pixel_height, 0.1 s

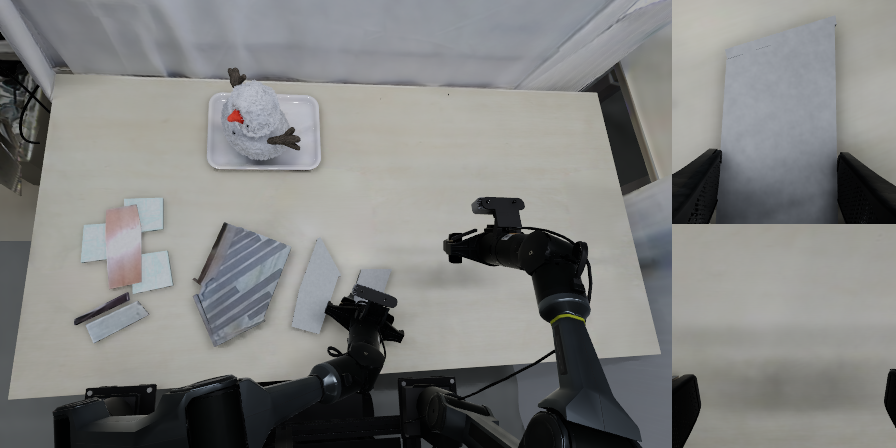R 367 716 158, -1 97 26, 100 0 4, 98. L 174 847 46, 20 85 49, 93 -1 -36, 62. Camera 871, 12 96 26, 99 -13 0

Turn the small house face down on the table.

R473245155500500500501 L364306021499501501465
